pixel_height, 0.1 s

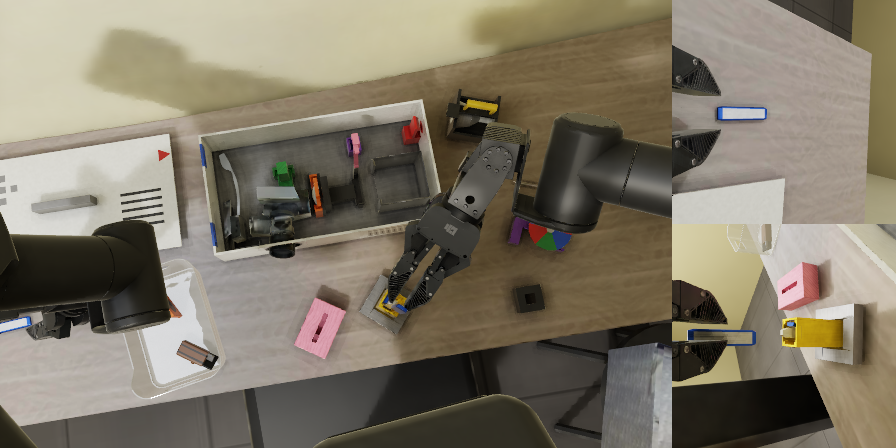R 98 819 33, -42 60 -68, 85 1 -52, 16. L -479 939 10, -68 71 -17, -23 0 97, 33. Camera 990, 0 99 17, 100 0 0

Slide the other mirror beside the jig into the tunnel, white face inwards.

R405300163500500500484 L035317051500500500499
